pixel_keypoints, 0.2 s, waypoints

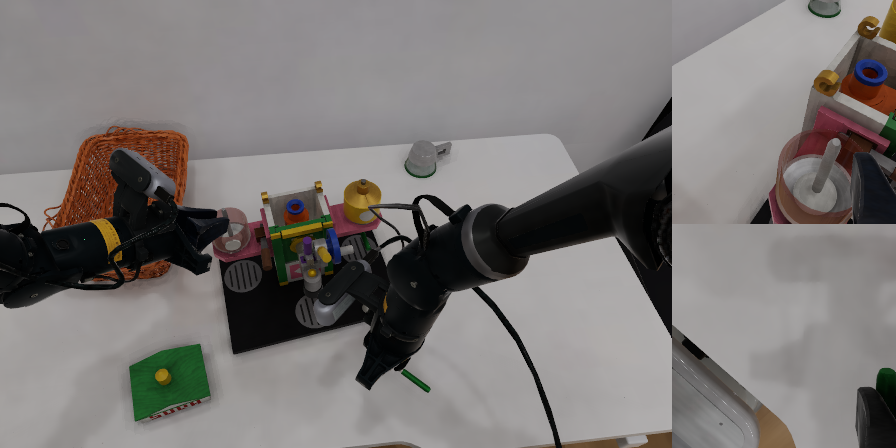R 64 168 613, -10 59 80, 58 -61 53, 7. L -160 -4 626, 60 -21 78, 75 50 -44, 16. Camera 695, 0 -60 -80

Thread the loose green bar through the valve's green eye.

R574592497535654508547644499 L333558460424540465408526469
